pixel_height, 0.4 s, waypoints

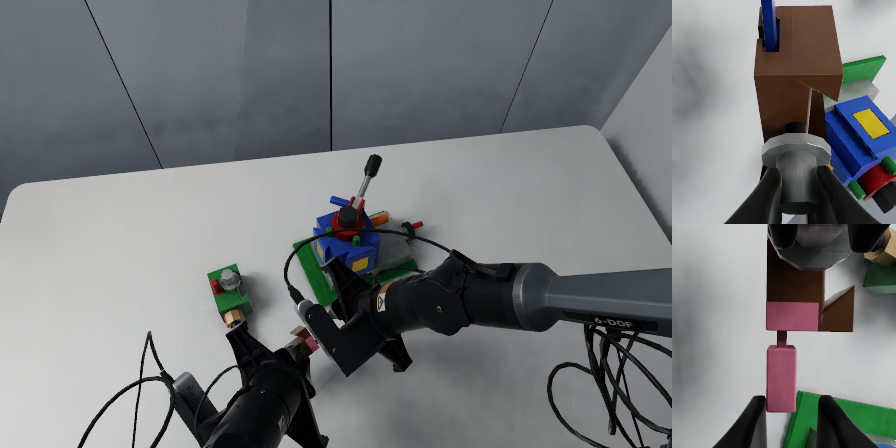R 3 608 243, -49 84 21, -58 -50 65, 22. L -51 577 181, 20 70 68, -56 -49 67, 17. Camera 710, 0 83 55, 100 0 0

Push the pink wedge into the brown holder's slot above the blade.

R353301112514505502497 L295359133499499501483
